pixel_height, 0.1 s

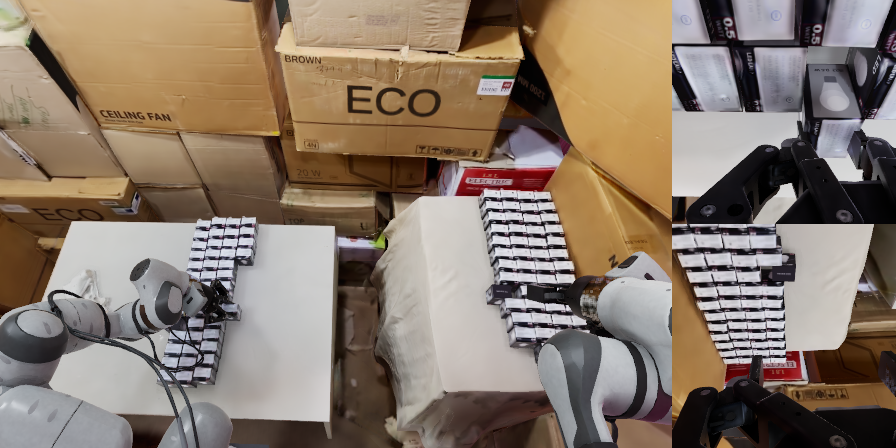R 417 793 303, 2 89 46, -100 0 4, 88. L -330 1319 437, 49 87 -2, 2 1 100, 32. Camera 1381, 0 87 49, 100 0 0

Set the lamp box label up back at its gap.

L230311057500500500501
